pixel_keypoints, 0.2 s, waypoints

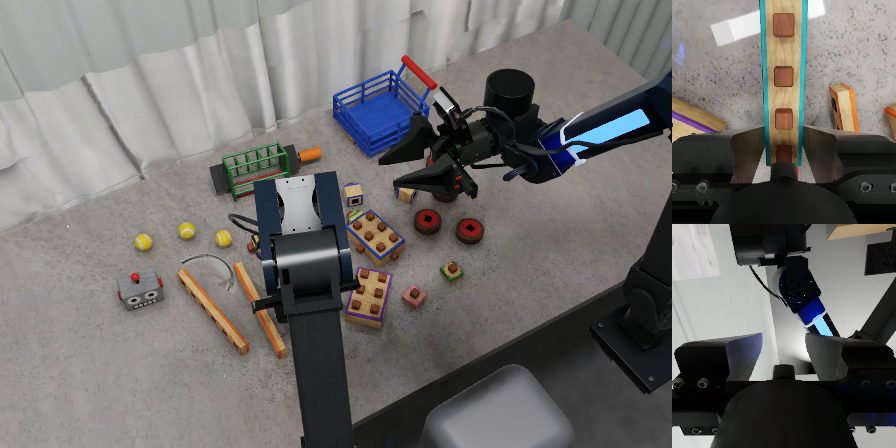R 80 -73 925, -92 33 -21, 39 67 -63, 45. L -44 158 1106, 2 60 80, -97 20 -12, 31. Camera 1037, -1 -59 -81

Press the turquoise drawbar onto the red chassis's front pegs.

R633382500548401499567442502 L470587503467646505478642501
